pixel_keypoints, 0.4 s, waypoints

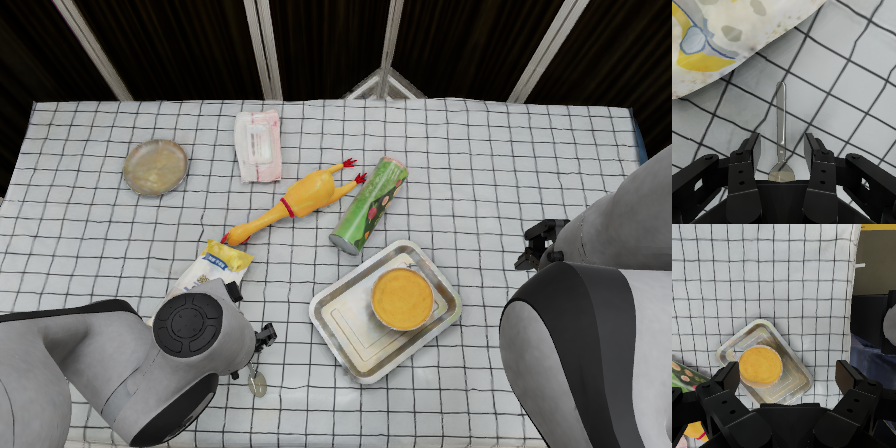R 230 94 525, -1 39 92, -2 92 -39, 85. L -159 223 762, -2 37 93, 90 -40 18, 40. Camera 830, 2 -38 -93

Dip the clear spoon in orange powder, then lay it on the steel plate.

L399683537428684531397706531
